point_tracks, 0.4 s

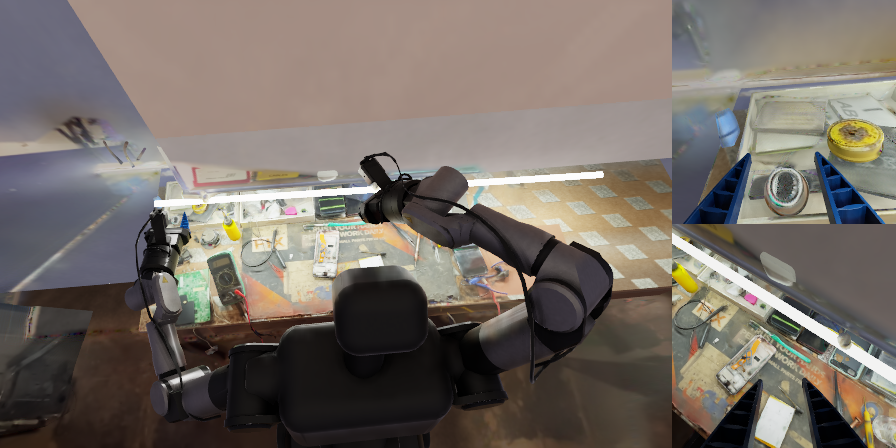R 79 -46 1011, -37 -3 93, 76 -58 29, 35. L -489 -23 1259, -7 -73 68, 100 -4 6, 52. Camera 1145, -2 -46 -89
0: (393.0, 204.7, 0.899)
1: (360.2, 211.8, 1.003)
2: (376.8, 199.0, 1.018)
10: (166.7, 246.7, 1.177)
11: (187.0, 216.0, 1.261)
12: (162.9, 217.0, 1.257)

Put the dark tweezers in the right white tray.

0: (393.0, 204.7, 0.899)
1: (360.2, 211.7, 1.003)
2: (376.7, 199.1, 1.018)
10: (165.1, 256.4, 1.102)
11: (186.8, 223.1, 1.186)
12: (161.2, 224.2, 1.182)
